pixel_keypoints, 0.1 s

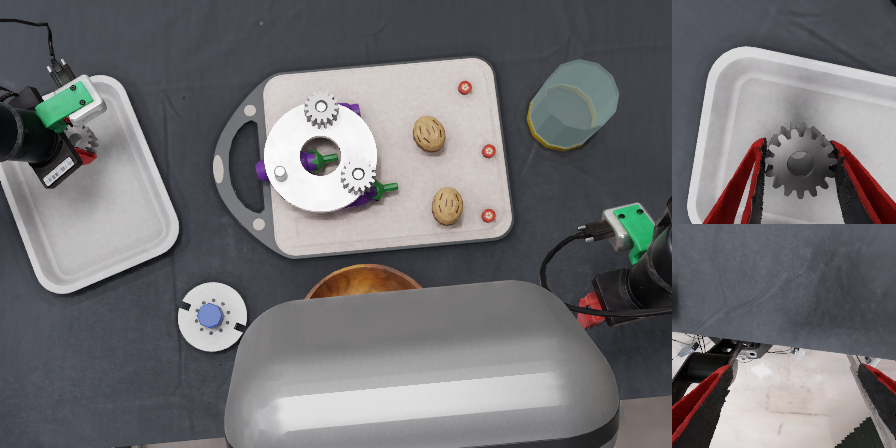R 310 95 880, 2 37 93, 97 -23 8, 91. L -314 -99 1014, 28 -2 96, 56 82 -14, 42. Camera 1038, 0 -17 -99

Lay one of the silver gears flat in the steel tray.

L173376527246408525225361523
